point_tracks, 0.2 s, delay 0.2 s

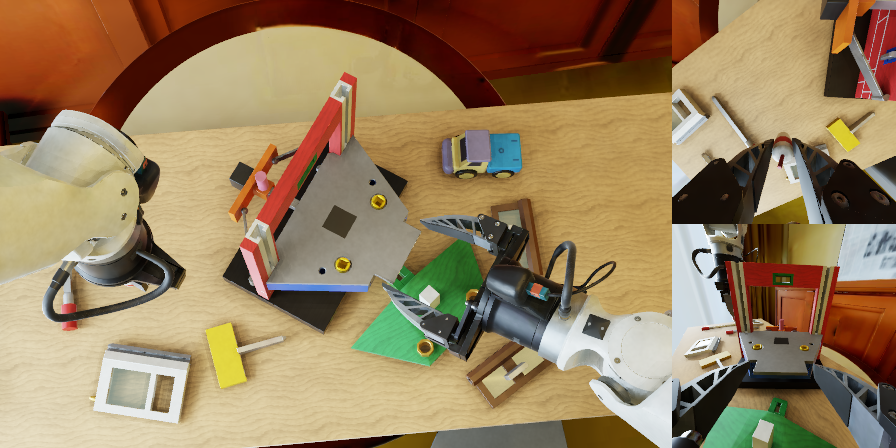R 84 38 930, -85 -37 37, 48 -84 25, 78. L -218 51 921, -3 31 95, 90 42 -11, 22. Camera 1064, 0 -29 -96
0: (521.0, 307.0, 0.885)
1: (393.9, 300.6, 0.917)
2: (436.3, 221.4, 0.942)
10: (101.9, 239.2, 0.807)
11: (144.8, 281.8, 0.918)
12: (109.9, 264.7, 0.923)

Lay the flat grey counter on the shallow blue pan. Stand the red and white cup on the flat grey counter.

0: (585.2, 292.3, 0.855)
1: (453.1, 294.4, 0.896)
2: (491.5, 212.5, 0.921)
10: (128.7, 250.8, 0.701)
11: (174.2, 265.9, 0.819)
12: (158.3, 252.0, 0.821)
